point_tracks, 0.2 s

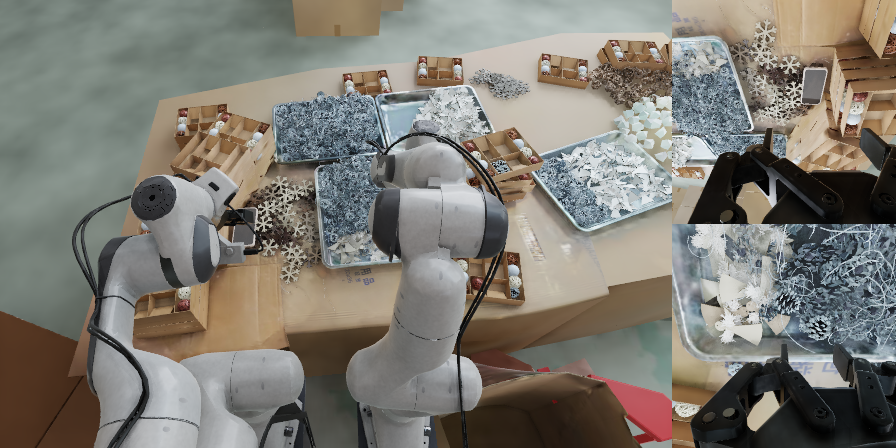R 241 -63 1268, 4 53 84, -10 -84 54, 50. L -256 -4 907, 3 10 99, -100 6 3, 88. Camera 1142, -2 -54 -84
0: (414.5, 181.7, 1.167)
1: (411.7, 213.5, 1.249)
2: (407.4, 196.0, 1.287)
10: (208.3, 216.1, 0.788)
11: (204.0, 223.6, 0.909)
12: (249.5, 220.9, 0.906)

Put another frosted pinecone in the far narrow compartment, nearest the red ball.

0: (410.7, 175.7, 1.173)
1: (407.8, 208.2, 1.254)
2: (403.5, 191.3, 1.292)
